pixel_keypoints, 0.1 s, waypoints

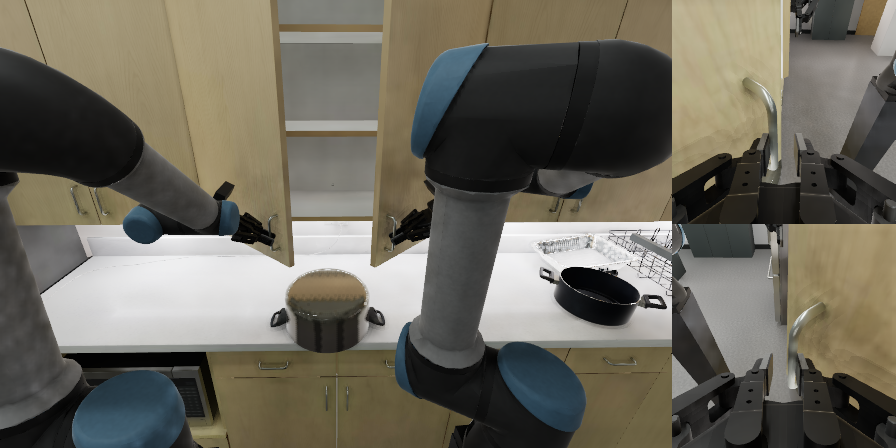R 162 33 828, -83 51 21, -3 -41 91, 22. L -182 36 827, 88 42 24, 5 41 -91, 22. Camera 800, 0 -91 -41

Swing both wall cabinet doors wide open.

R611486484572529478567517488 L378496482421529488424520479
